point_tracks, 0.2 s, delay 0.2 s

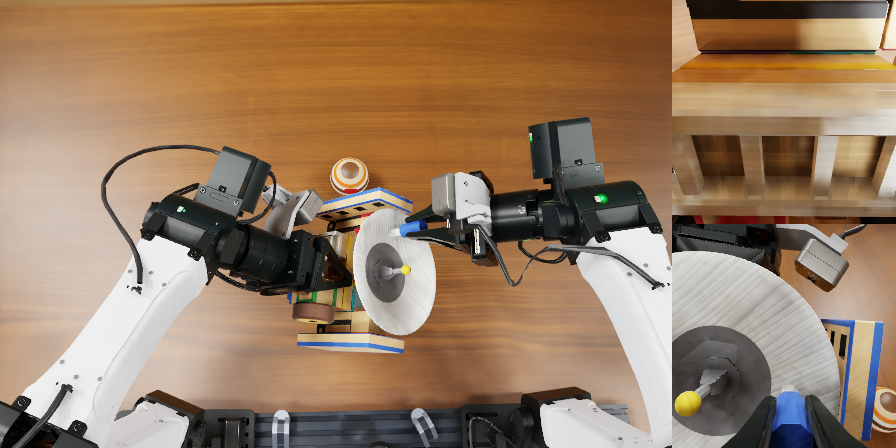R 98 5 697, -89 10 45, 2 -96 26, 17. L -12 74 741, 72 33 61, 68 -14 -72, 63. Camera 903, 0 -31 -95
0: (517.5, 217.1, 0.642)
1: (416.7, 242.6, 0.692)
2: (416.2, 213.4, 0.701)
10: (252.0, 253.0, 0.668)
11: (348.9, 278.2, 0.711)
12: (306.4, 282.7, 0.771)

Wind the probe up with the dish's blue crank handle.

0: (515.5, 215.5, 0.638)
1: (413.9, 235.3, 0.688)
2: (413.5, 217.5, 0.694)
10: (251.9, 252.7, 0.668)
11: (345.9, 278.0, 0.715)
12: (308.9, 281.9, 0.768)
